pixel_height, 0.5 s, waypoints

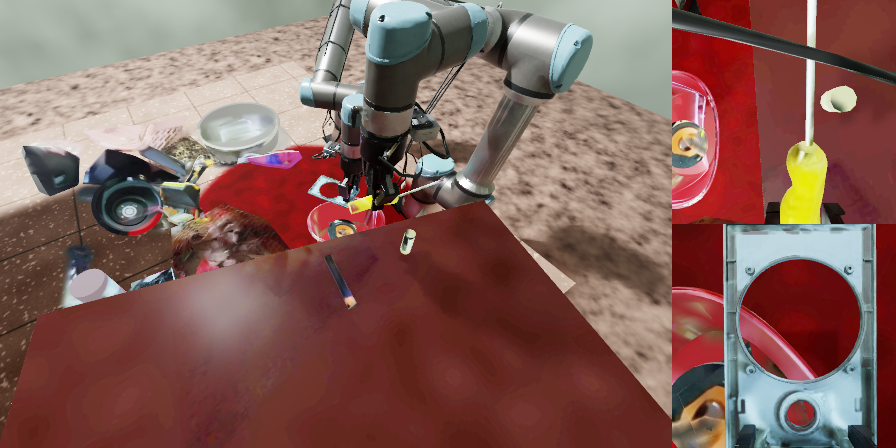R 50 713 702, 0 100 0, 47 0 88, 58. L 78 442 419, 0 100 1, 24 1 -97, 28. Camera 874, 0 78 63, 100 0 0

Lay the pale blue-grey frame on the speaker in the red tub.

R366203174500417500460 L375200432500500500472
